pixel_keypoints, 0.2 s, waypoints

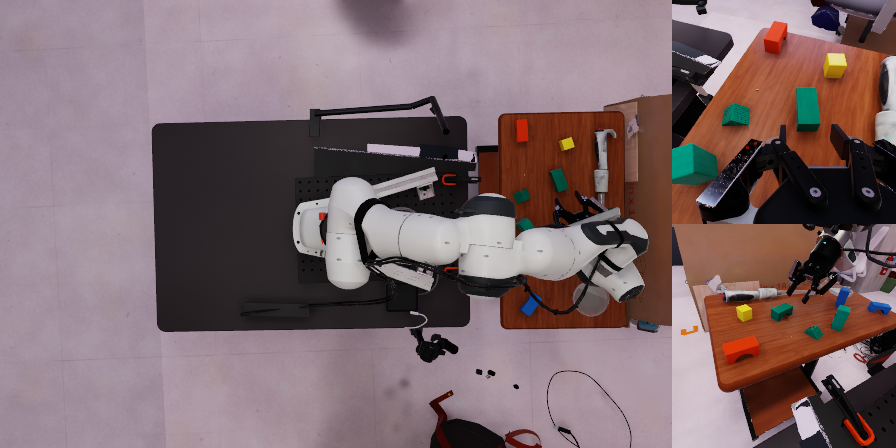R 624 -68 1951, -24 -71 66, 94 -35 -4, 54. Camera 2018, -3 3 -100

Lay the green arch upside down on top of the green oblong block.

R751509502718467500742453500
